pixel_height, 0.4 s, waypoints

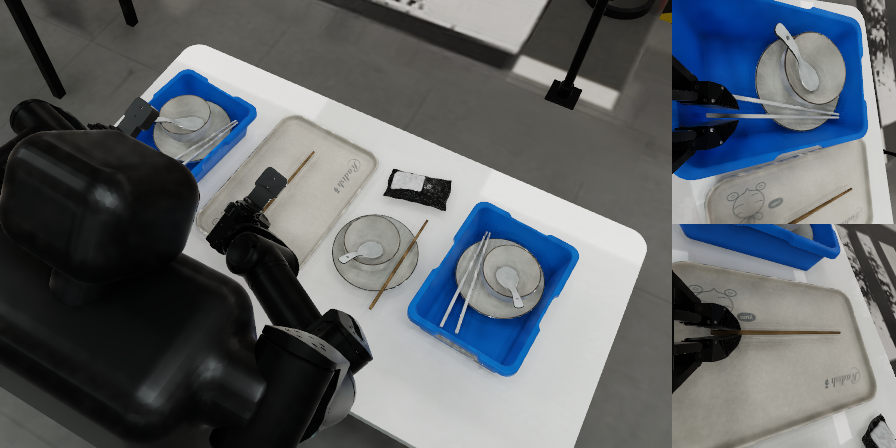R -164 1254 770, 6 80 59, 79 32 -52, 5. L -371 1224 866, 33 87 37, 74 1 -68, 14. Camera 1285, 0 86 52, 100 0 0

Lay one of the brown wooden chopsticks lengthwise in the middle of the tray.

R256219024500499500495 L166176047500500499499
